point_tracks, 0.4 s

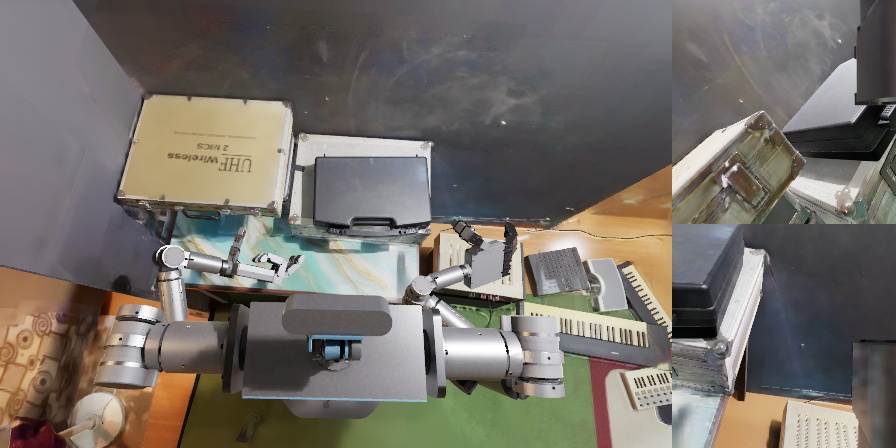R 443 30 1209, -27 -49 83, -74 -44 -51, 148, tips -101 -3 163, -202 -162 130, -181 -188 131, -51 -80 43, -35 -101 41. L -240 51 1207, 17 -92 34, 98 16 -6, 163, tips -105 6 160, -200 183 118, -177 207 118, -47 84 40, -29 104 40. Camera 1482, 1 -34 -94
0: (494.6, 253.4, 1.109)
1: (485.3, 243.8, 1.251)
2: (456.7, 221.7, 1.166)
3: (-0.101, -0.003, 0.163)
4: (-0.202, -0.162, 0.130)
5: (-0.181, -0.188, 0.131)
6: (-0.051, -0.080, 0.043)
7: (-0.035, -0.101, 0.041)
10: (253.3, 275.4, 1.166)
11: (289.9, 244.4, 1.201)
12: (235.3, 235.1, 1.212)
13: (-0.105, 0.006, 0.160)
14: (-0.200, 0.183, 0.118)
15: (-0.177, 0.207, 0.118)
16: (-0.047, 0.084, 0.040)
17: (-0.029, 0.104, 0.040)

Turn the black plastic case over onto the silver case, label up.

0: (495.7, 249.4, 1.117)
1: (482.2, 241.6, 1.260)
2: (458.6, 218.2, 1.172)
3: (-0.102, -0.005, 0.162)
4: (-0.199, -0.160, 0.132)
5: (-0.178, -0.186, 0.133)
10: (259.3, 276.9, 1.175)
11: (295.9, 246.7, 1.208)
12: (241.8, 235.7, 1.214)
14: (-0.200, 0.183, 0.117)
16: (-0.047, 0.084, 0.039)
